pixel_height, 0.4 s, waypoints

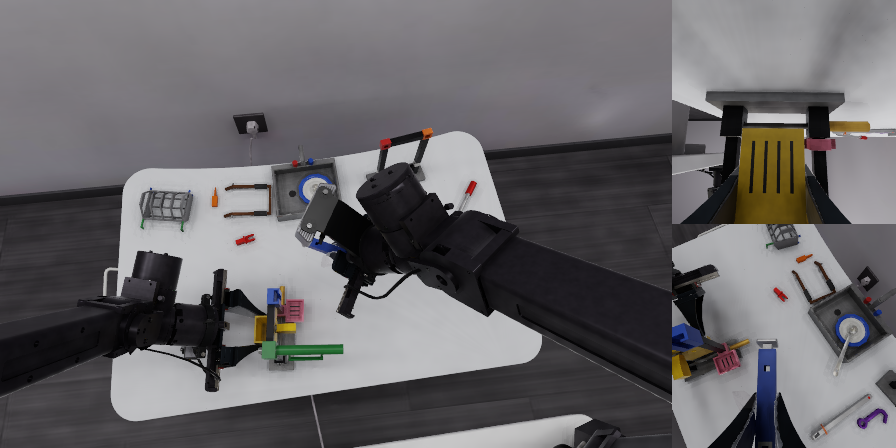R 0 572 188, -55 80 24, 38 -2 93, 13. L -113 678 93, 77 64 2, -3 0 100, 40. Camera 743, 0 93 37, 100 0 0

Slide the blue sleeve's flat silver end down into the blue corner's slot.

R309286197504456504487 L263332065500500500460
